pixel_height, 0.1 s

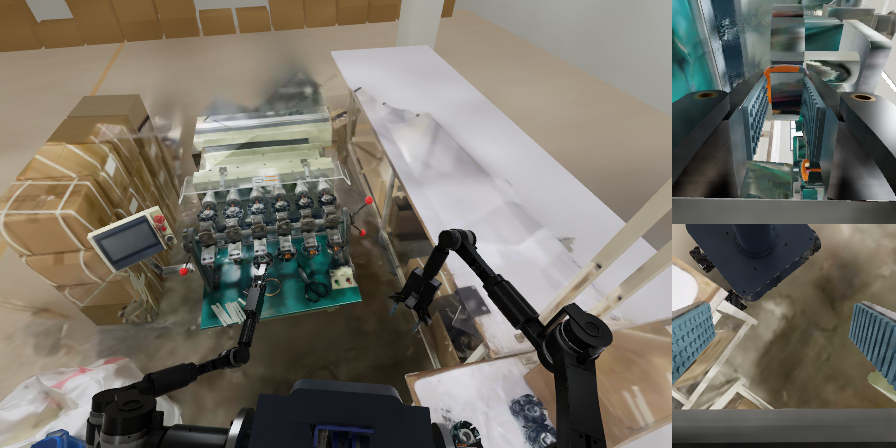R 238 1044 514, -28 91 -31, -74 0 68, 84. L -279 1104 770, 6 0 100, 0 -100 0, 21. Camera 1297, 1 73 68, 100 -1 0

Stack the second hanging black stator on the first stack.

R402323253500500500501 L264270193500500500479
